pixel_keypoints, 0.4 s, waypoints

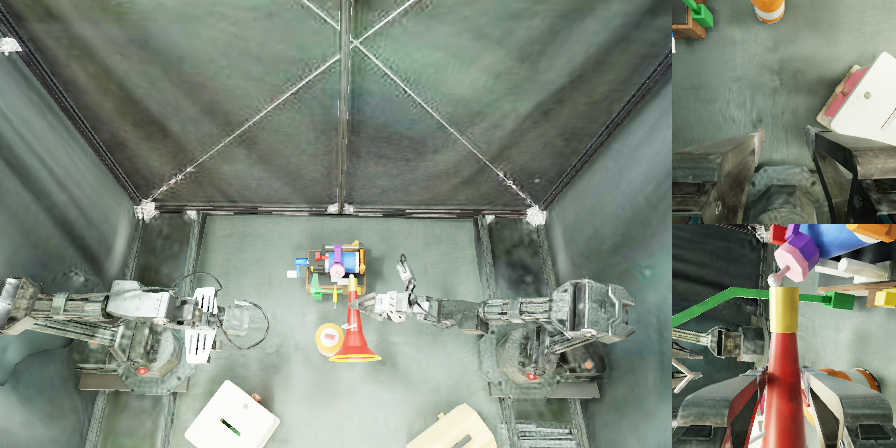R 47 199 1113, -91 -1 41, 38 33 86, 28. L -245 244 1004, 29 43 85, 0 89 -45, 32. Camera 1245, 1 -45 -89

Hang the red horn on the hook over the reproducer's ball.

R559634504509621496510627474 L359645500388681502391650499
